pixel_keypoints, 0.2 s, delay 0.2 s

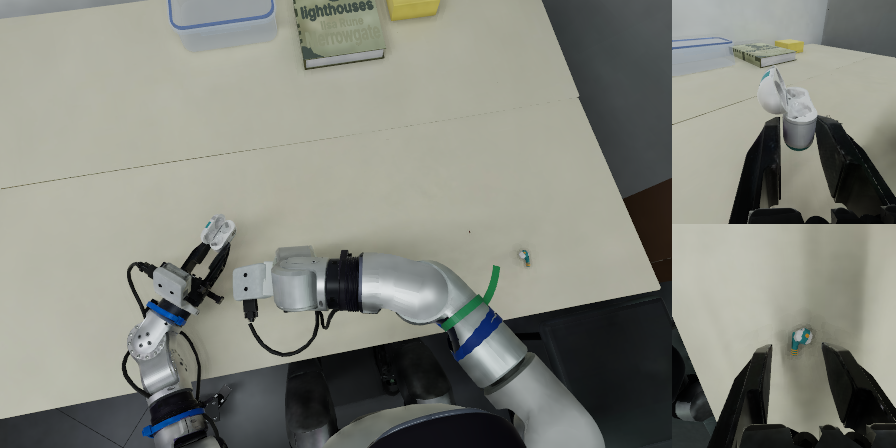R -67 106 711, -9 29 95, -10 -96 28, 34. L -188 34 692, 49 -82 31, 87 47 -14, 21. Camera 762, 1 -27 -96

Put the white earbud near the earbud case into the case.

R460570500462614500460562501 L339630500388536503378527499
